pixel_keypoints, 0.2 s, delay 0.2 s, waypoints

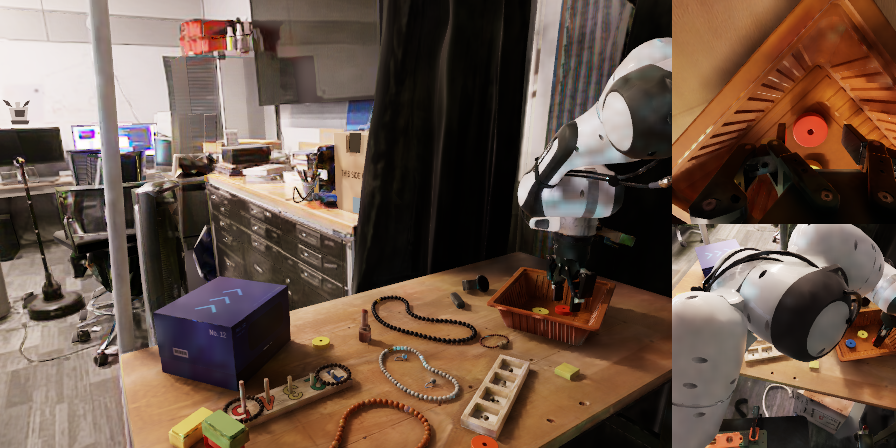R 525 180 1008, 4 97 24, 12 23 -96, 54. Camera 466, -3 -97 -25

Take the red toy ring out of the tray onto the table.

R732549503718614500736633507
